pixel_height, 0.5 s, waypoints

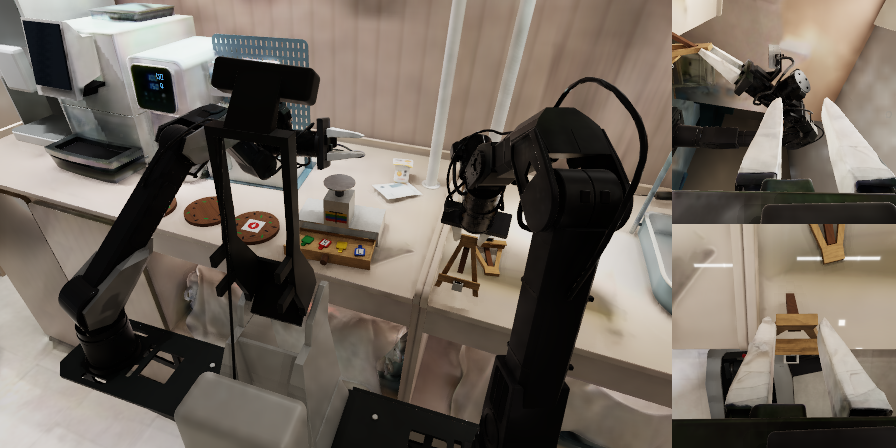R 263 504 635, 17 88 44, 93 1 -37, 31. L 43 377 790, 95 -10 -31, -1 -96 28, 34. Camera 652, 0 59 81, 100 0 0

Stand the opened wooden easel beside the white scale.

R467248128499500499489 L357146275501501500501
